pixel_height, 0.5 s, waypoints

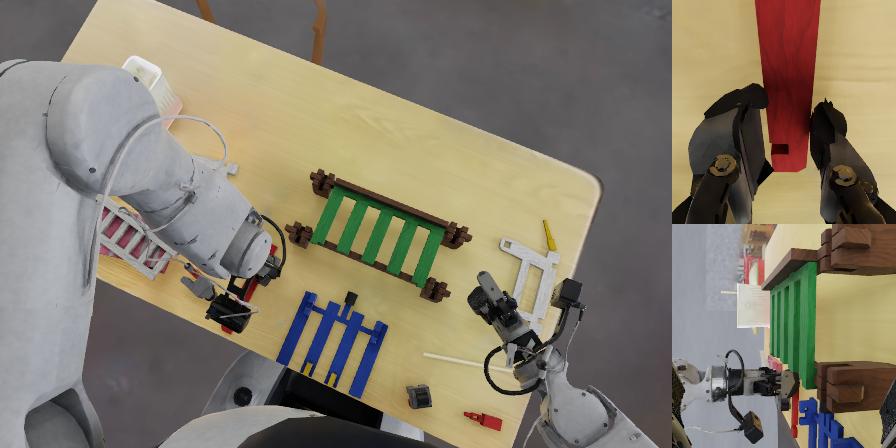R 243 803 99, -45 18 88, 23 97 -7, 119. L -148 907 135, 1 100 0, -89 1 45, 23. Camera 920, 0 97 24, 100 0 0

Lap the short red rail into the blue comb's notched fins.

R478279117500500500501 L257264049500500500477
